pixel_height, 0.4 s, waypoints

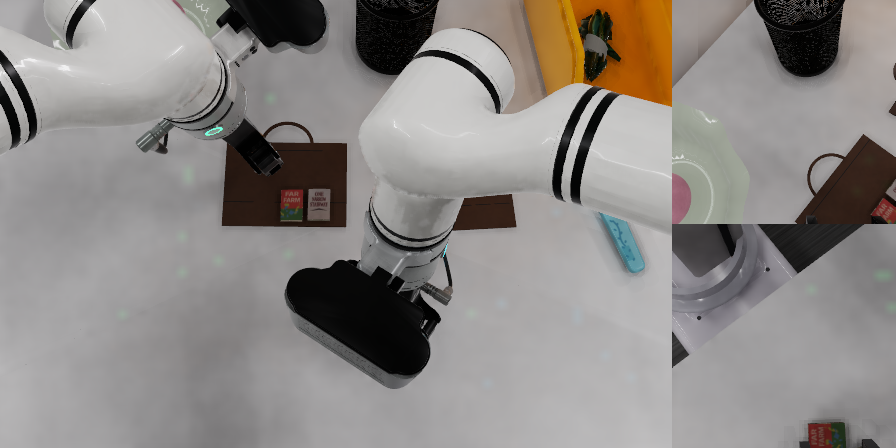R 37 739 200, -6 99 -10, -83 0 56, 43. L -77 706 366, 11 95 29, 63 15 -76, 39. Camera 785, 0 93 37, 100 0 0

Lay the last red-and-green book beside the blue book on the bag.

R372345020500499500498 L250138079500500500499
